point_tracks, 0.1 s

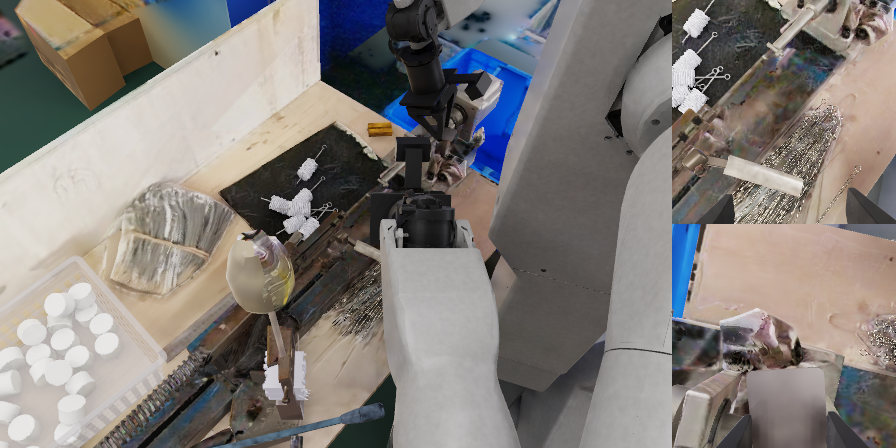R 188 -174 1000, 34 69 63, -49 71 -51, 33. L 95 -17 793, 1 -13 99, 100 1 -1, 51. Camera 893, 0 -57 -82
0: (423.9, 69.9, 0.924)
1: (445.7, 118.7, 1.014)
2: (434.3, 136.8, 0.987)
10: (413.2, 223.1, 0.674)
11: (427.4, 212.5, 0.792)
12: (378.1, 212.0, 0.793)

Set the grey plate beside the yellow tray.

0: (402.7, 40.9, 0.964)
1: (424.0, 95.6, 1.045)
2: (410.4, 106.9, 1.028)
10: (413.3, 223.0, 0.674)
11: (427.9, 212.4, 0.792)
12: (377.6, 211.8, 0.793)
